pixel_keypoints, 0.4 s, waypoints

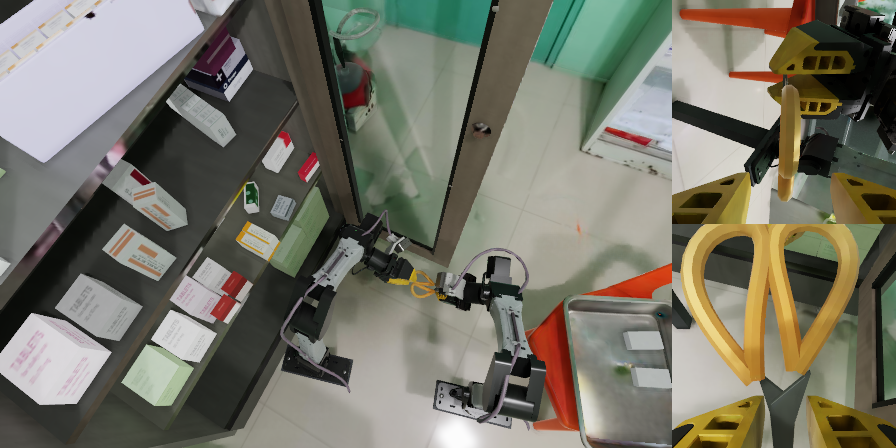R 301 187 1157, -66 2 75, 25 -94 24, 20. L 205 156 1132, 85 51 11, 28 -27 -92, 39. Camera 1273, -13 -38 -92

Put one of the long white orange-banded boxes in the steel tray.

R650606480609604483611593479 L516534479557556511538559524
